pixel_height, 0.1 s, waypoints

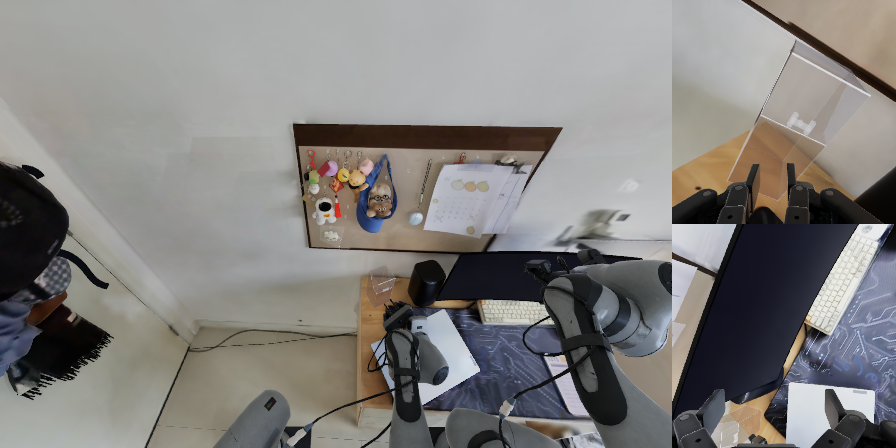R 572 704 416, -1 87 49, 42 45 -79, 90. L 209 1038 538, -28 39 88, 78 -44 44, 27. Camera 1153, -1 71 70, 100 2 0

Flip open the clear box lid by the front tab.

R531287448499500500500 L388304116502500501501
